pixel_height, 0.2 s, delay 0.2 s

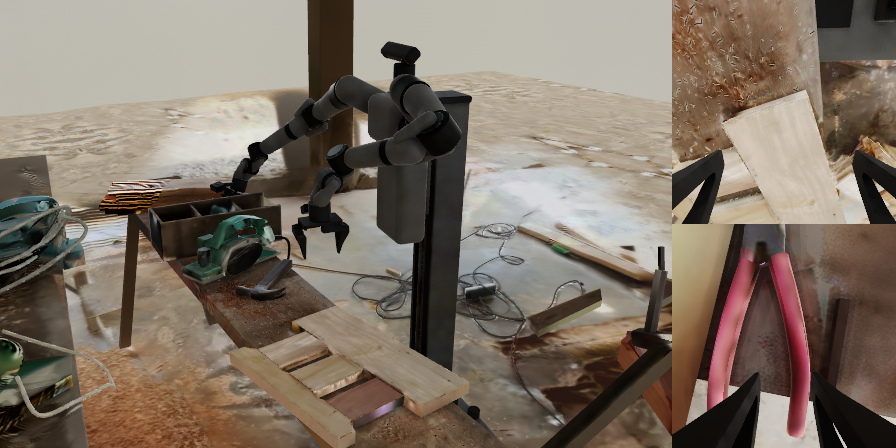R -381 831 2380, -30 94 -18, -68 -7 72, 35. L -38 686 1670, 3 100 2, 94 -4 33, 89. Camera 871, 0 34 94, 100 0 0

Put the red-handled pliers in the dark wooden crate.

R230217027500500500501
